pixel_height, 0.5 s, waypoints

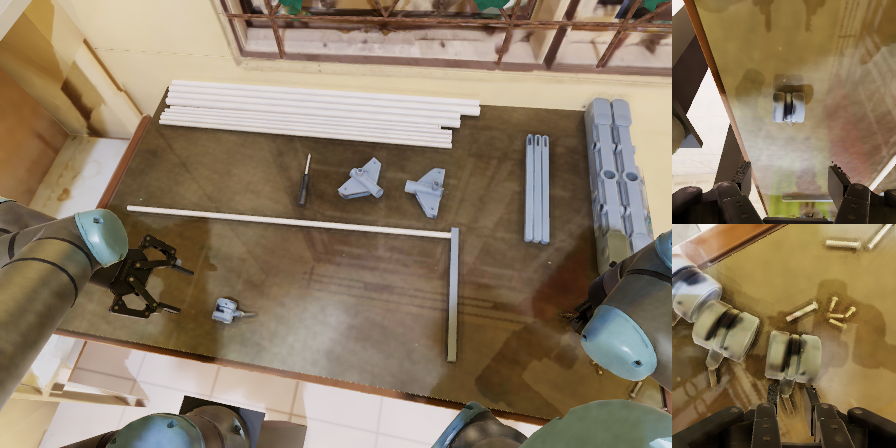R 377 776 177, 0 100 0, -63 0 -77, 24. L -344 675 216, 69 71 -15, 21 0 98, 65. Camera 811, -8 89 45, 100 9 0

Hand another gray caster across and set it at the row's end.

R576318019500500500501 L182291137500500500501
